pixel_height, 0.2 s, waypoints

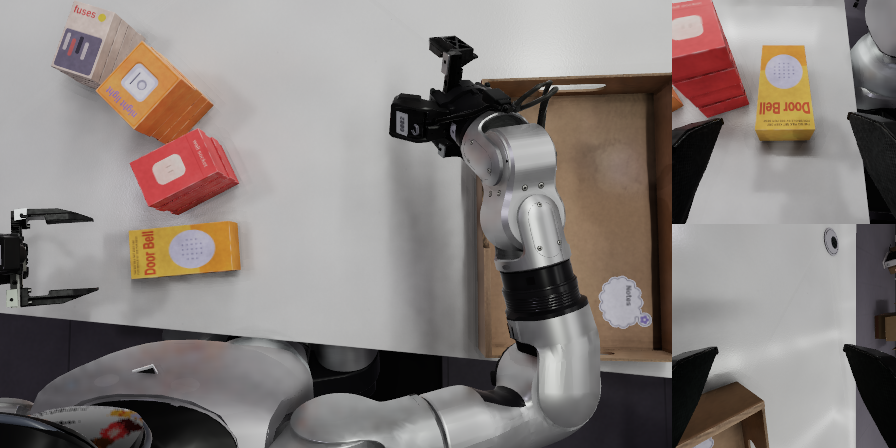R 20 609 193, -37 70 62, 9 -63 77, 77. L -380 643 12, 86 51 6, 9 -2 -100, 76. Camera 740, -13 99 7, 99 13 0

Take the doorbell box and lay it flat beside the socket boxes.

done
